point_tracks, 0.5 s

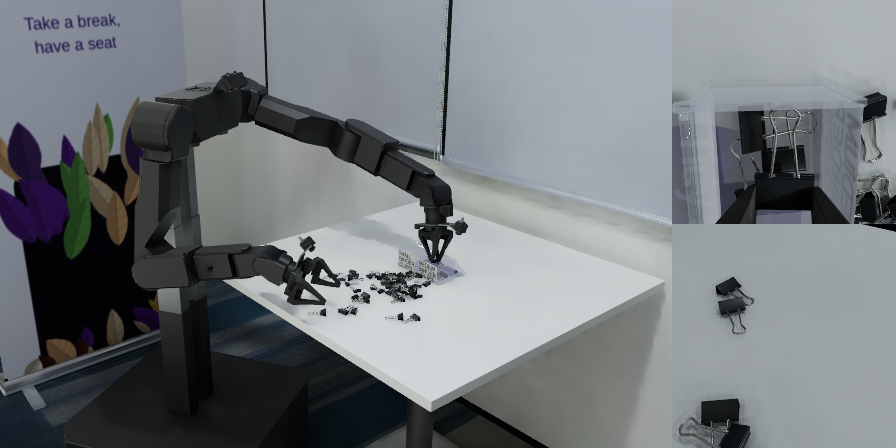R -17 161 1696, 88 43 -18, -34 32 -88, 99. L 268 88 1924, 0 99 11, -80 7 -59, 23. Camera 802, 0 -94 -34
0: (284.7, 269.3, 1.717)
1: (337.1, 281.8, 1.749)
2: (319.7, 302.2, 1.643)
10: (436.1, 212.4, 1.911)
11: (429.4, 257.4, 1.911)
12: (441.0, 255.9, 1.937)

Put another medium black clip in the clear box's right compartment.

0: (285.5, 268.6, 1.717)
1: (337.9, 281.1, 1.748)
2: (320.5, 301.5, 1.642)
10: (436.0, 216.3, 1.910)
11: (427.2, 261.6, 1.908)
12: (442.8, 259.4, 1.942)
